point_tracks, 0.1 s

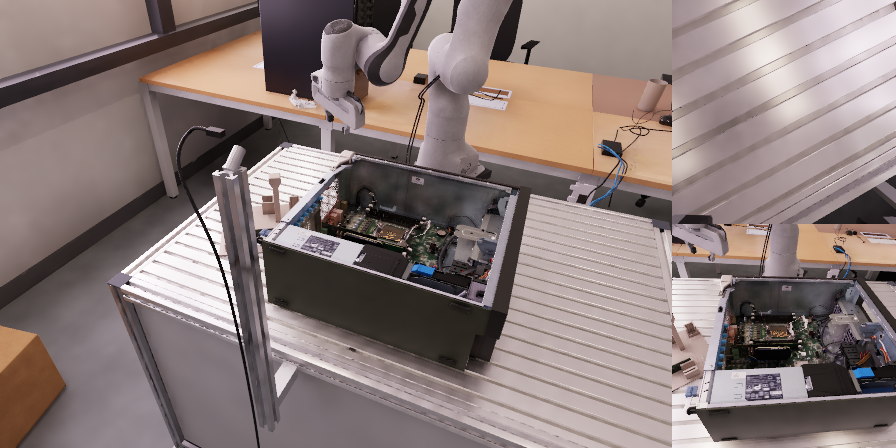R 5 -291 1297, 0 68 74, -61 -58 53, 60. Camera 702, 0 -81 -59
0: (338.2, 86.4, 1.209)
1: (346.5, 130.2, 1.276)
2: (329.5, 117.4, 1.319)

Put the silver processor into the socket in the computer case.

0: (340.4, 100.1, 1.210)
1: (347.9, 141.2, 1.288)
2: (329.7, 126.3, 1.324)
